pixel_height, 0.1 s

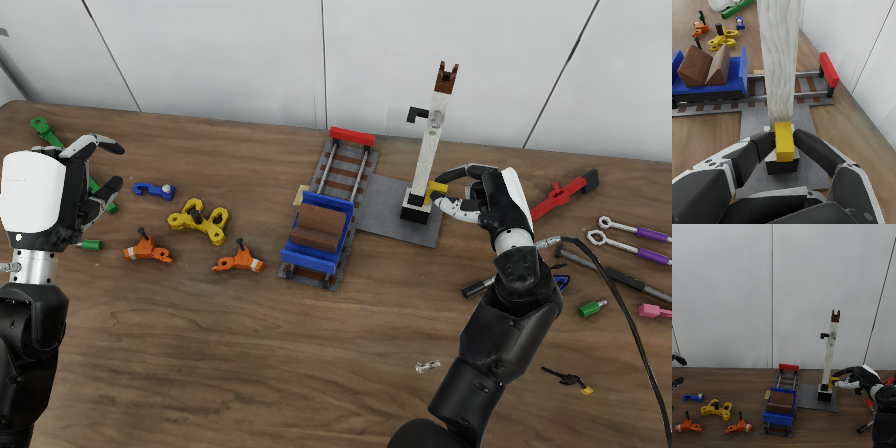R 147 673 414, -80 50 33, 38 -1 92, 12, tips -7 140 175, -4 172 170, -12 129 110, -34 125 105, -51 127 109. L -300 585 399, 53 58 62, 16 -79 60, 30, tips 53 130 170, 49 182 163, 41 132 105, 62 128 97, 78 128 96. Camera 759, -1 88 47, 100 1 0

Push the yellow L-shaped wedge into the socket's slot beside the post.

R436190081500499501488t500500500 L117166174500500500505t500500500i500499500
